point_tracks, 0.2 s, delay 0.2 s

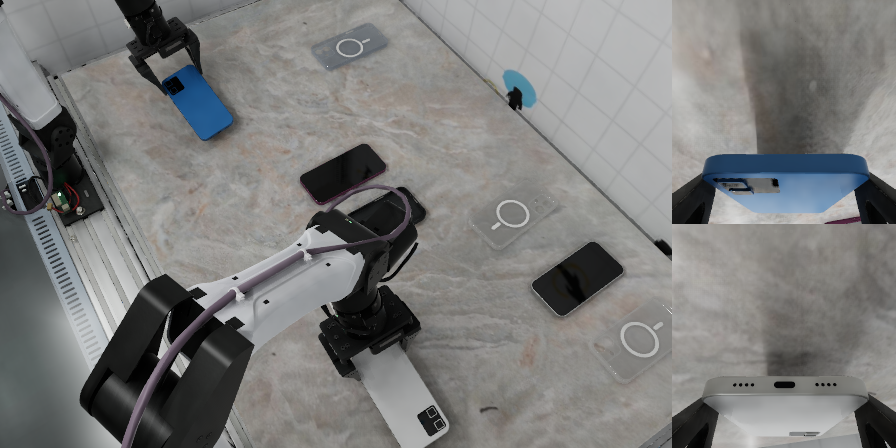R 58 181 789, 26 68 69, 86 -49 16, 71. L -285 -266 1075, 29 64 71, 82 -55 16, 72. Camera 832, 0 -53 -85
0: (358.3, 306.4, 0.706)
1: (349.7, 376.4, 0.781)
2: (407.3, 340.8, 0.796)
10: (146.8, 20.6, 0.990)
11: (202.1, 66.0, 1.083)
12: (159.0, 91.5, 1.068)

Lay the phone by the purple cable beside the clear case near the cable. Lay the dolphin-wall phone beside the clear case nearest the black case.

0: (383.2, 260.6, 0.675)
1: (378.0, 306.0, 0.784)
2: (438.3, 278.3, 0.771)
10: (164.3, -16.6, 0.948)
11: (226.1, 17.3, 1.044)
12: (185.4, 44.3, 1.058)
